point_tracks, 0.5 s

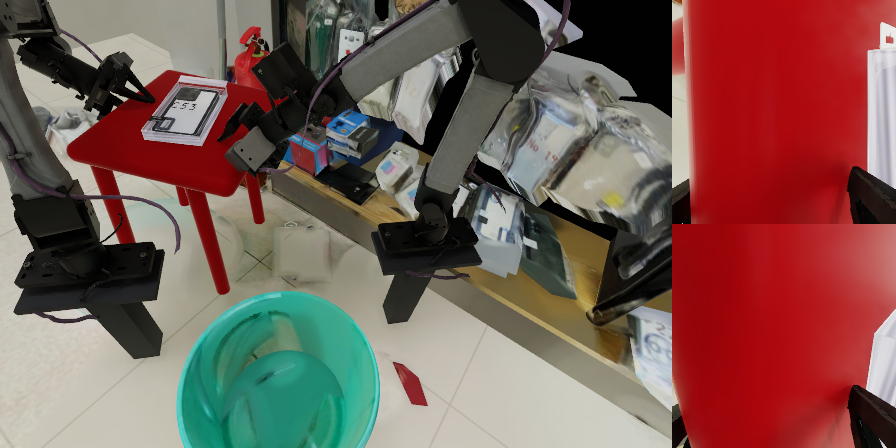R -195 -143 676, -80 31 50, -57 -64 -51, 69. L -418 -249 738, 70 33 63, 71 -37 -60, 66. Camera 859, 9 -66 -75
0: (281.3, 123.3, 0.616)
1: (252.7, 167.8, 0.699)
2: (220.3, 133.9, 0.654)
10: (75.5, 74.3, 0.663)
11: (149.2, 96.2, 0.713)
12: (134.3, 119.0, 0.764)

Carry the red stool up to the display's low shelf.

0: (311.7, 147.0, 0.592)
1: (278.6, 176.5, 0.684)
2: (263.4, 156.5, 0.665)
10: (122.7, 77.6, 0.684)
11: (185.2, 108.3, 0.736)
12: (177.1, 118.7, 0.767)
